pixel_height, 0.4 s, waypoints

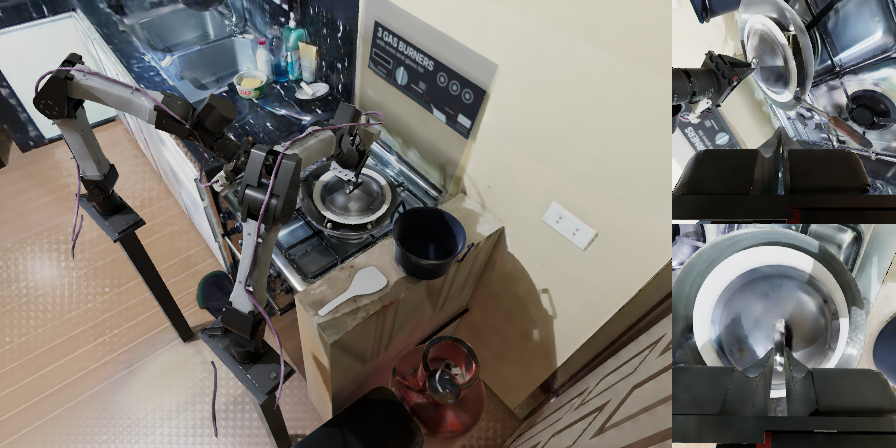R 47 832 852, 38 83 41, 78 -4 -63, 12. L -179 751 831, 74 67 -10, -66 74 10, 0. Camera 926, 0 77 64, 100 0 0

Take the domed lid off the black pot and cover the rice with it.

R353180096505500502512
